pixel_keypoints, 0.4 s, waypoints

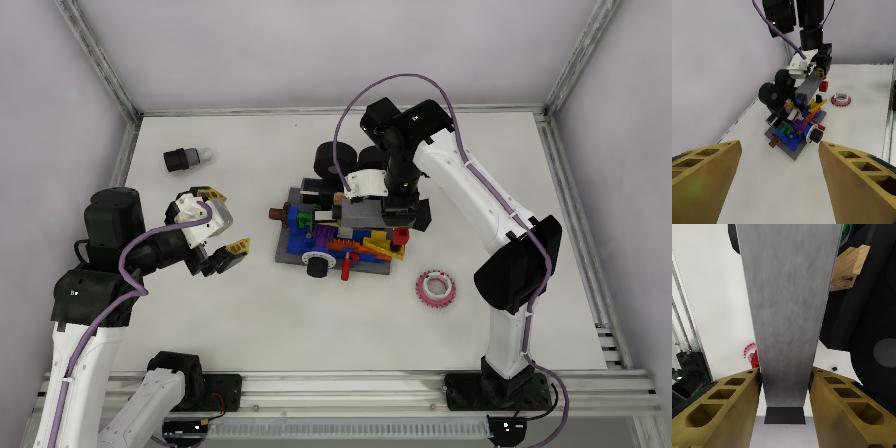R 109 -29 881, -5 48 87, -3 -88 48, 42. L -169 -5 735, 69 -33 64, 52 85 -13, 76. Camera 966, -2 -49 -87

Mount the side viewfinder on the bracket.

R568426498559488508558475486 L354510516438505490416426465
